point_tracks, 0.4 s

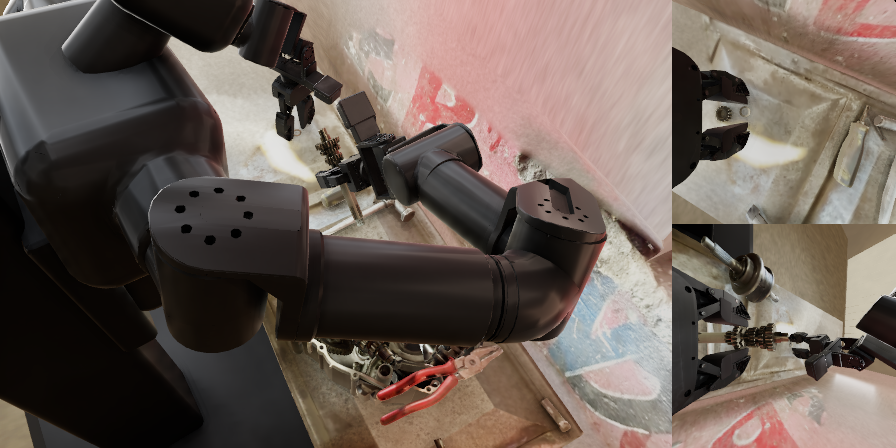R 2 -109 1005, -38 -9 92, 85 -44 30, 40. L -96 -230 1233, 0 56 83, -61 66 -44, 37. Camera 905, 0 -56 -83
0: (362.6, 169.1, 0.895)
1: (324.2, 175.8, 0.996)
2: (349.8, 163.4, 1.014)
10: (293.4, 91.9, 1.133)
11: (289.4, 136.7, 1.220)
12: (304.3, 123.4, 1.245)

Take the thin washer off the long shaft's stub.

0: (362.6, 169.0, 0.895)
1: (332.8, 171.6, 1.002)
2: (341.3, 167.4, 1.008)
10: (285.7, 77.8, 1.118)
11: (281.9, 124.7, 1.204)
12: (298.6, 110.0, 1.231)
